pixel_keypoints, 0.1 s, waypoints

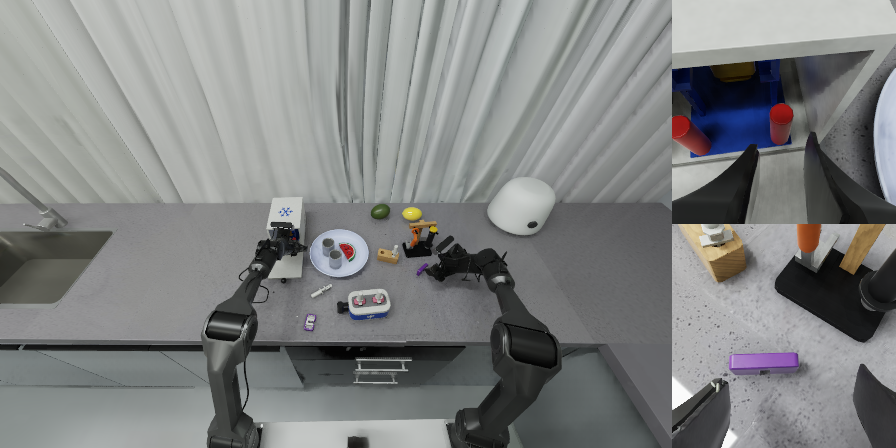R 340 139 899, -34 16 93, 77 -52 37, 67. L -162 80 976, 11 2 99, 99 11 -11, 25. Camera 822, -2 -68 -73

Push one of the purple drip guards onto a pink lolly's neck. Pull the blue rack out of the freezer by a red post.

R625562505587579494604555506 L446531489461526491452525490
